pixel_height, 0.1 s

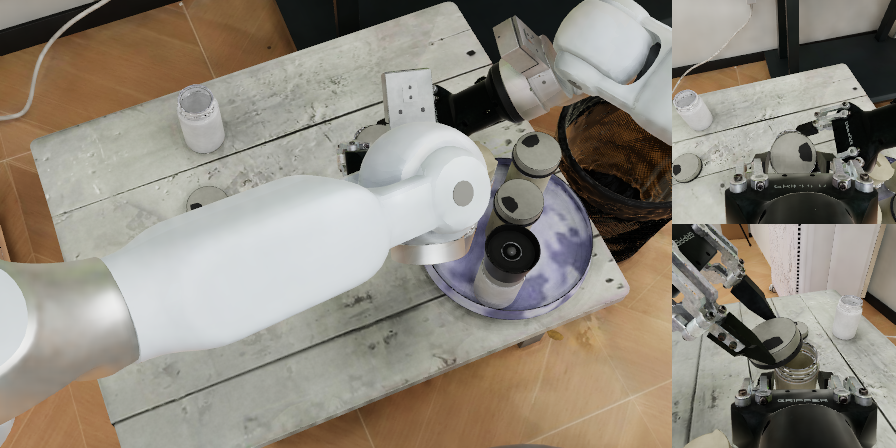R 41 848 524, -81 57 -10, -13 0 99, 51. L 48 783 497, -8 78 62, 99 0 12, 56. Camera 1265, 0 89 46, 100 0 0

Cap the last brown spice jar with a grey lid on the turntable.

R370158417500500500459 L376137478501499500459
